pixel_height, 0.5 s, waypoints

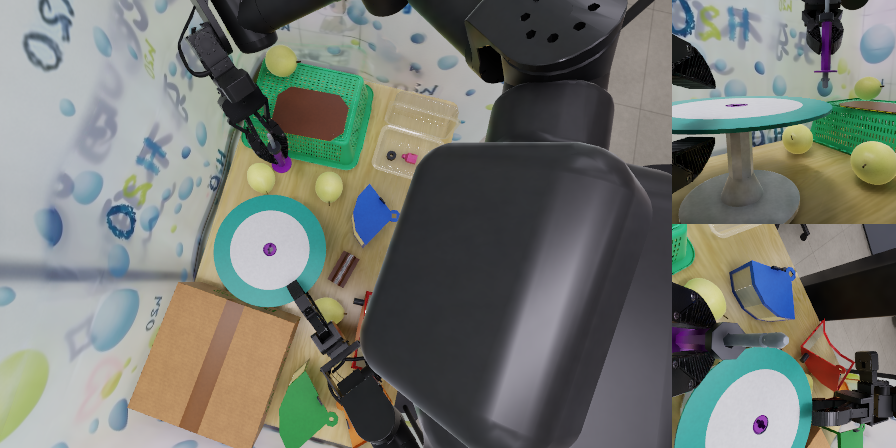R -126 728 266, 43 69 -57, -80 0 -60, 18. L -91 815 -19, -58 17 80, 10 98 -14, 44. Camera 973, 0 99 16, 100 0 0

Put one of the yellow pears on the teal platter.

R267206257500502500482 L312308150489524489503
